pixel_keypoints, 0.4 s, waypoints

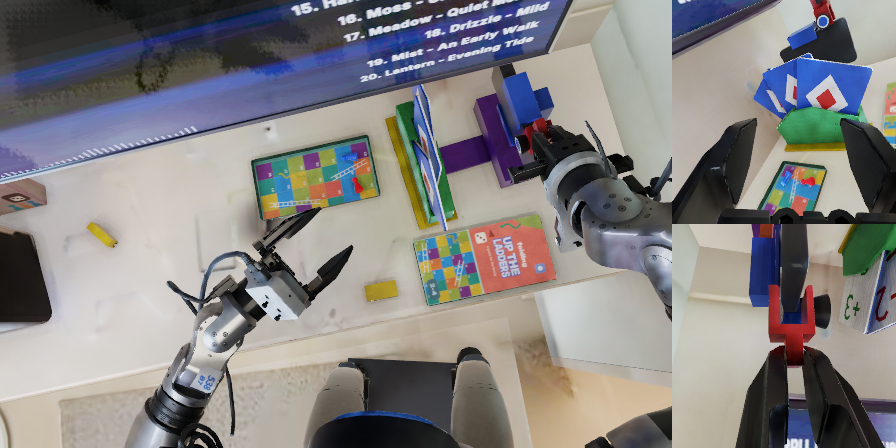R 221 -94 639, -7 -58 81, -94 31 14, 10. L -8 11 705, 76 -65 5, 61 74 28, 57. Camera 850, -12 -18 -98

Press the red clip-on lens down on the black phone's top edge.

R751464521716369519697378517 L415614499515553500473476499
